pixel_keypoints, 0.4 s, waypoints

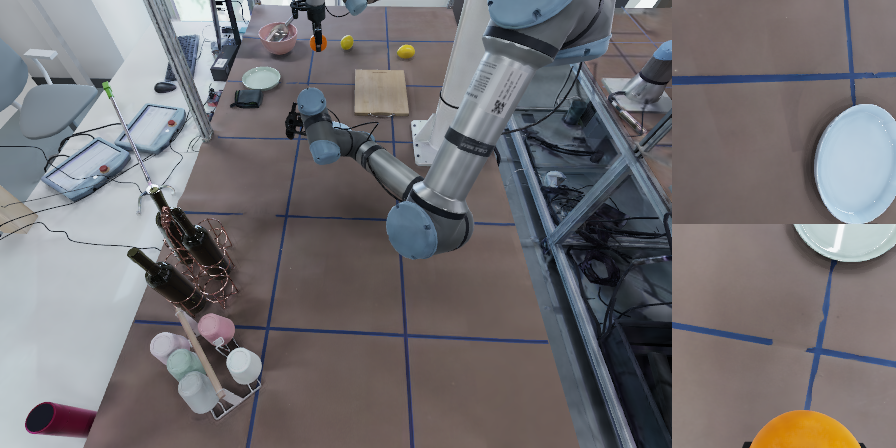R -78 -771 1497, 1 56 83, -12 -82 56, 66. L -46 -277 1223, 7 16 98, 12 -98 15, 87. Camera 1001, -1 -56 -83

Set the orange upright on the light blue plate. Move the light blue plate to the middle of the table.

R477240491480285500479276485 L483362502489360503485407502
